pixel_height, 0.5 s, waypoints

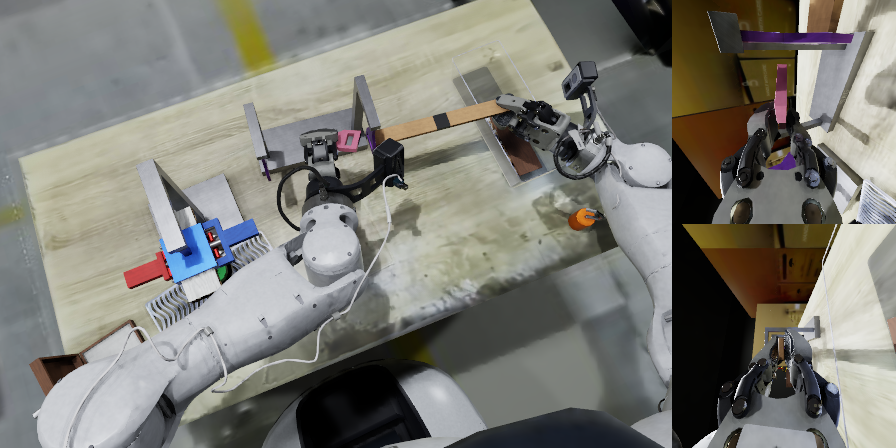R 281 771 427, -83 0 56, 1 100 1, 8. L -26 747 349, -9 39 92, 12 92 -38, 8. Camera 908, 0 96 26, 100 0 0

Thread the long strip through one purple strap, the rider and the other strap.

R493104137500500500492 L320138161500500500492
